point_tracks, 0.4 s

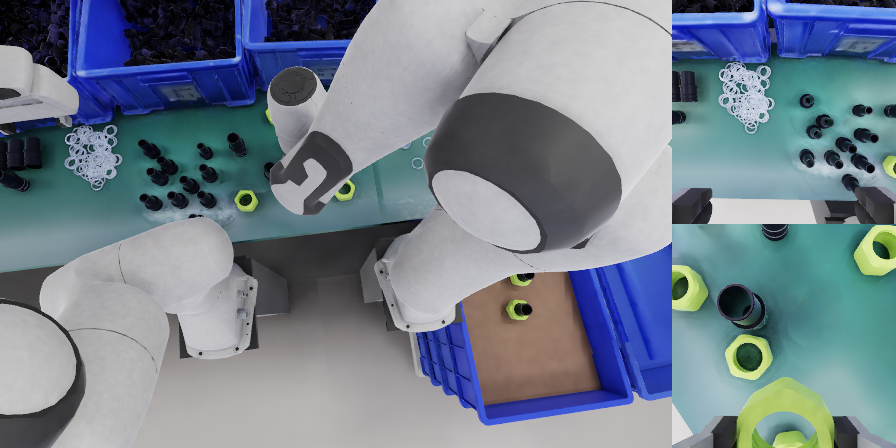R -64 -137 804, -1 22 98, 45 -87 20, 47. L -501 -167 615, 0 23 97, 99 -14 4, 78. Camera 865, 0 -23 -97
0: (302.1, 136.5, 0.686)
1: (299.3, 174.3, 0.797)
2: (313.7, 148.3, 0.810)
10: (-35.2, 80.1, 0.498)
11: (65.0, 120.0, 0.616)
12: (5.0, 127.8, 0.613)

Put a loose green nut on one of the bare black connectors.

0: (271.5, 136.0, 0.683)
1: (272.0, 170.4, 0.795)
2: (290.0, 152.3, 0.804)
10: (-35.1, 80.2, 0.498)
11: (65.1, 120.0, 0.617)
12: (5.1, 127.8, 0.613)
